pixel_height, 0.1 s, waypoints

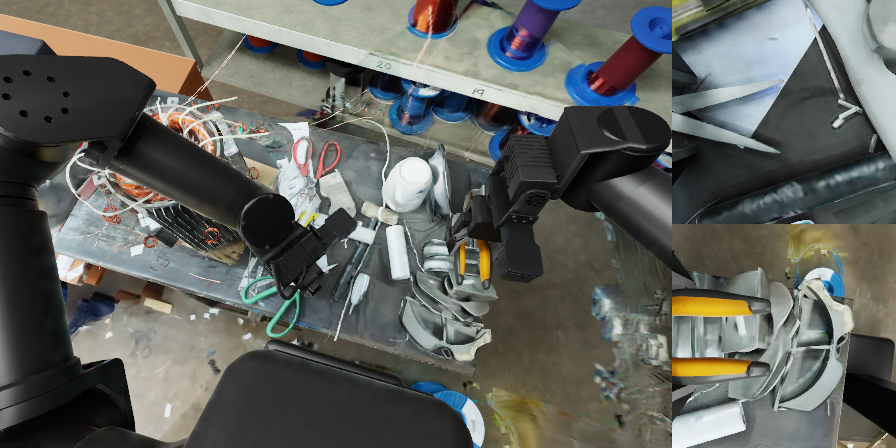R 248 610 166, -4 97 -25, -99 0 14, 68. L -69 738 138, -1 100 0, 67 1 -74, 45. Camera 751, 0 94 33, 100 0 0

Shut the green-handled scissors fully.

R472250140500501500459 L307277013500501499517
